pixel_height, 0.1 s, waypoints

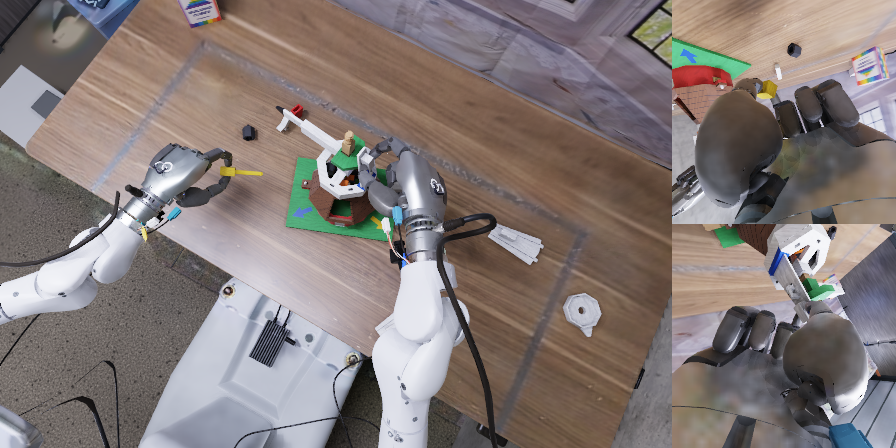R 52 670 263, -59 65 48, -63 0 -78, 12, tips -32 -156 234, -32 -174 235, -13 -152 139, 9 -147 136, 26 -157 126. L -222 831 305, 49 80 35, 11 -45 89, 15, tips -33 146 235, -33 170 235, -12 143 142, 9 141 144, 23 151 131. Camera 956, 0 97 23, 100 0 0

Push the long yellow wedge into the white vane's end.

R363164286500508500488 L235177145509499499485i500500500m500500500
